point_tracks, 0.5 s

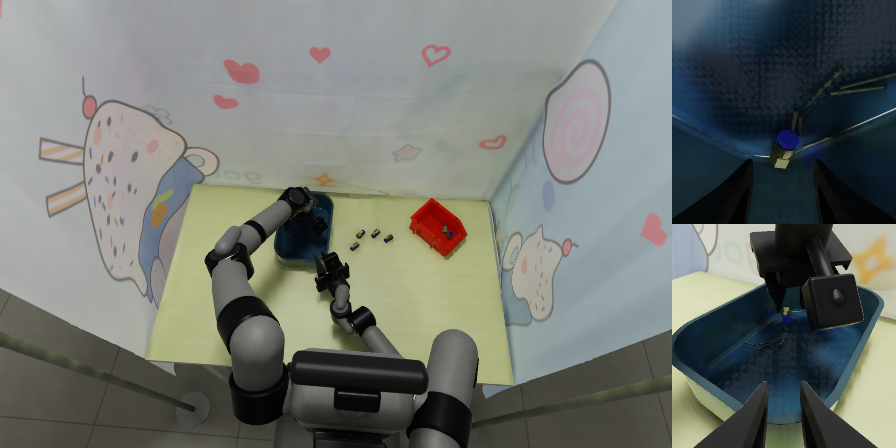R -49 95 1216, -47 -67 58, 88 -41 25, 20. L -130 -39 1327, -26 25 93, -72 60 -35, 37. Camera 1182, 2 -49 -87
0: (338.7, 287.3, 1.147)
1: (313.2, 259.3, 1.211)
2: (325.4, 253.5, 1.221)
10: (302.1, 200.7, 1.215)
11: (288.6, 217.2, 1.316)
12: (302.0, 206.6, 1.337)

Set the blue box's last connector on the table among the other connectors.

0: (338.5, 289.0, 1.149)
1: (313.1, 261.8, 1.216)
2: (325.3, 255.9, 1.226)
10: (301.3, 202.1, 1.227)
11: (288.6, 217.5, 1.330)
12: (300.2, 208.5, 1.348)
